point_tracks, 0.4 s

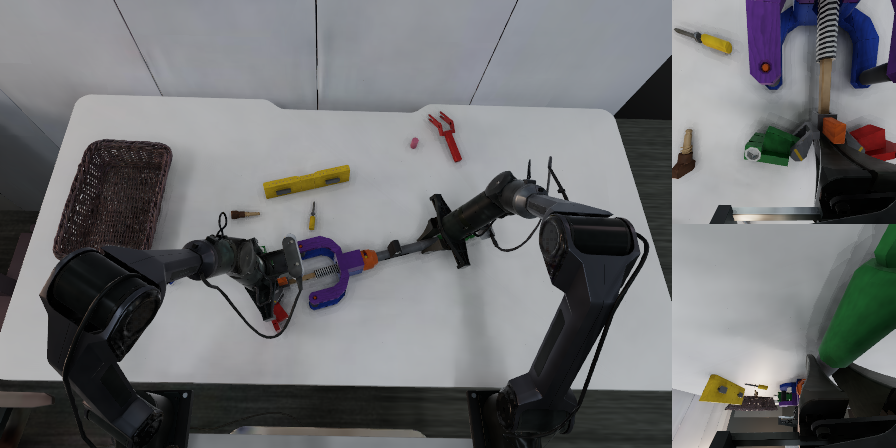R 199 45 952, -53 45 71, 27 89 -36, 21. L -132 129 898, 17 35 92, 28 88 -39, 0. Camera 903, 3 -41 -91
0: (467.5, 219.5, 0.866)
1: (423.3, 236.3, 0.959)
2: (429.7, 253.1, 0.945)
10: (251.6, 272.0, 0.787)
11: (273.1, 291.1, 0.894)
12: (270.9, 282.1, 0.902)

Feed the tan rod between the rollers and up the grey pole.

0: (466.6, 219.9, 0.866)
1: (424.3, 241.0, 0.956)
2: (427.4, 249.3, 0.948)
10: (253.6, 271.2, 0.789)
11: (274.7, 290.5, 0.895)
12: (272.7, 281.4, 0.903)
